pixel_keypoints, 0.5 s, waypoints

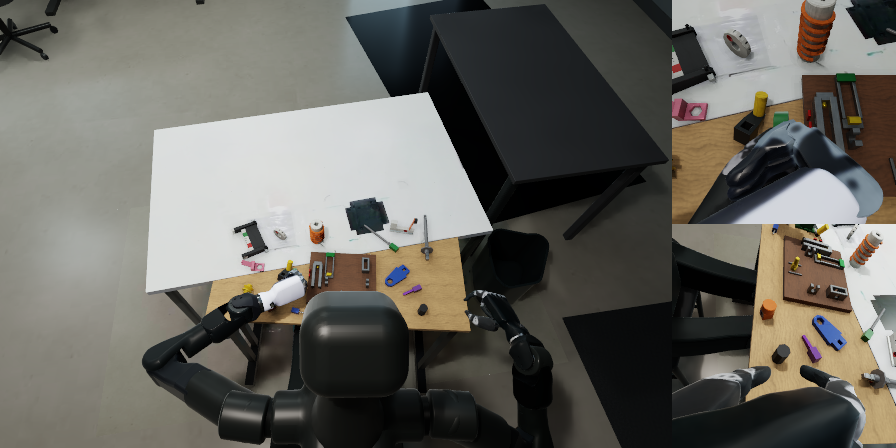R 370 233 1121, -70 15 70, 4 -97 25, 25, tips -22 106 164, -24 151 181, -27 98 112, -47 103 114, -64 103 107. L -130 169 1283, 5 -22 97, 100 4 -4, 11, tips 47 114 157, 49 152 160, 42 111 103, 62 113 95, 77 117 89. Camera 1272, 0 -52 -85

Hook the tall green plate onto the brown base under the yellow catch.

R672622501630637500629608501t500501500i500499500 L460583501469568502463568502i500500500
